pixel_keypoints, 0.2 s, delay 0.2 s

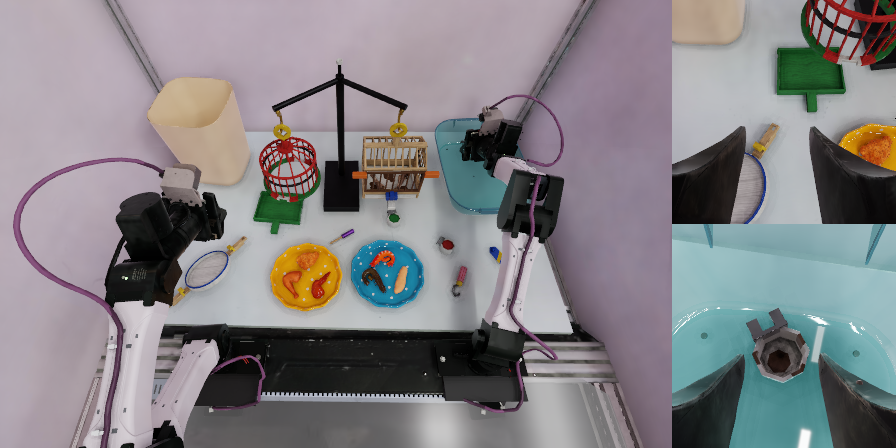R 449 -257 1093, -11 -55 83, 99 -14 4, 53. L -268 -29 705, 14 -59 80, 99 11 -9, 45. Camera 849, -3 -51 -86

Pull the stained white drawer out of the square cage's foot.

R655399471625381474649377474 L374530527408473517376473513
